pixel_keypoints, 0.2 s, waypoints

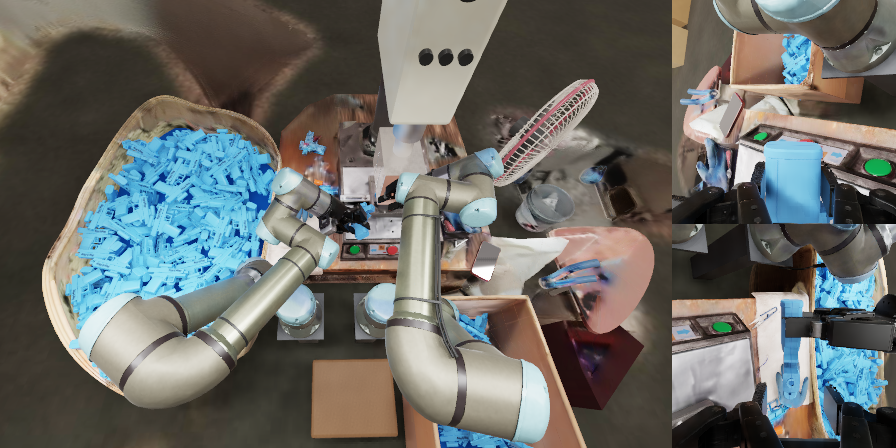R 155 -65 903, -71 26 65, -69 -40 -60, 50. L 79 14 934, 69 40 61, -73 42 54, 46. Camera 1082, 2 -46 -89

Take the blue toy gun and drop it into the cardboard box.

R579452513551478509539465516 L499483500522509488528504512
